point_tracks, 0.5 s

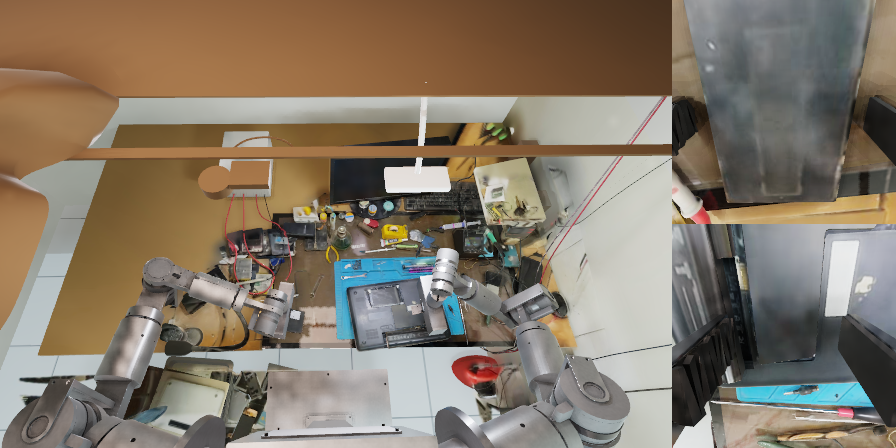R 304 307 1178, 8 45 89, -12 -88 46, 55. L -180 340 1236, -5 46 89, -14 87 -46, 91. Camera 1269, 2 -46 -89
0: (430.7, 305.4, 1.072)
1: (427.6, 325.1, 1.161)
2: (422.5, 303.2, 1.195)
10: (282.8, 310.8, 1.130)
11: (282.4, 334.7, 1.210)
12: (289.0, 303.6, 1.262)

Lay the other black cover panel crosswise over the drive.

10: (281.3, 310.7, 1.132)
11: (281.6, 334.3, 1.213)
12: (288.1, 303.7, 1.264)
